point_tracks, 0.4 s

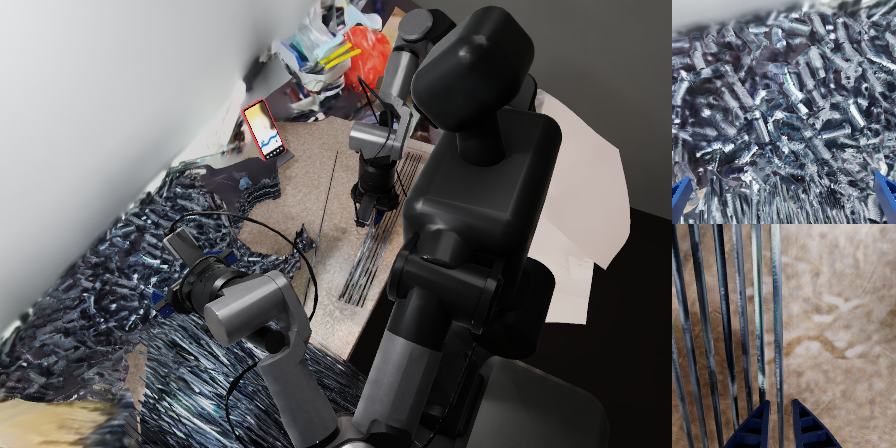R 98 -10 1295, 0 63 78, -93 -29 22, 12. L -291 99 913, -62 -8 78, 66 -58 47, 102. Camera 1031, 0 -61 -79
0: (375.9, 189.5, 1.201)
1: (378.5, 221.8, 1.291)
2: (367.0, 218.3, 1.299)
10: (208.2, 288.0, 0.820)
11: (207.1, 256.5, 0.942)
12: (154.4, 297.7, 0.884)

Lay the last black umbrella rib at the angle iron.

0: (370.0, 183.3, 1.177)
1: (373.2, 216.3, 1.268)
2: (361.7, 213.2, 1.275)
